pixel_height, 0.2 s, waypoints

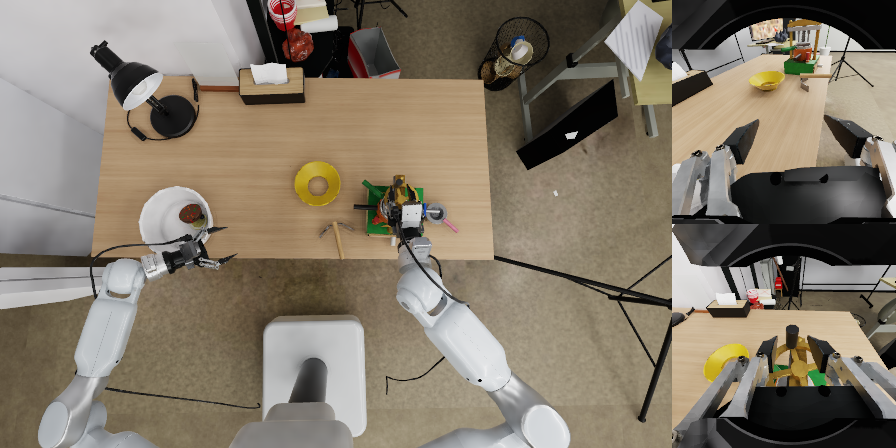R 172 862 208, -5 44 90, 100 0 6, 44. L -322 1008 77, 85 37 37, 39 0 -92, 89. Camera 1127, 0 99 13, 100 0 0

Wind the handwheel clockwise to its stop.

R399184259500500500496 L231241118500500500501
